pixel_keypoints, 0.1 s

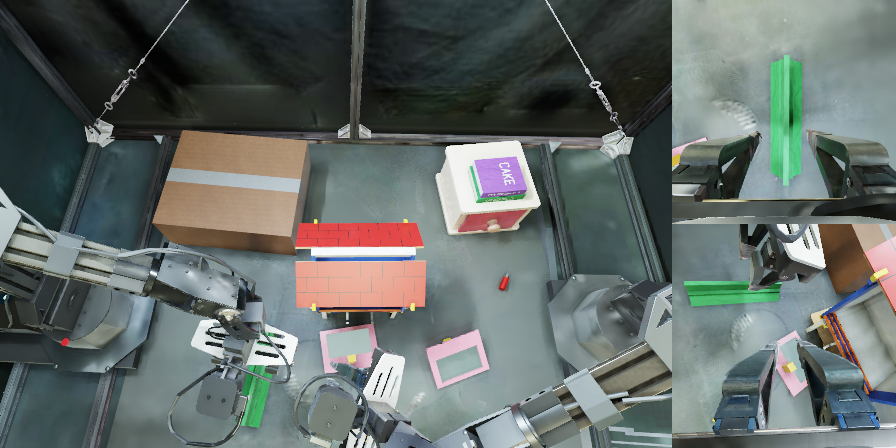R -3 228 624, -57 -17 80, 36 -93 6, 16. L -135 235 685, -3 67 74, -98 -16 10, 45. Camera 792, -1 -42 -91

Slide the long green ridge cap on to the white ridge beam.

R551787500494738500501708499 L409659513397704512437716513
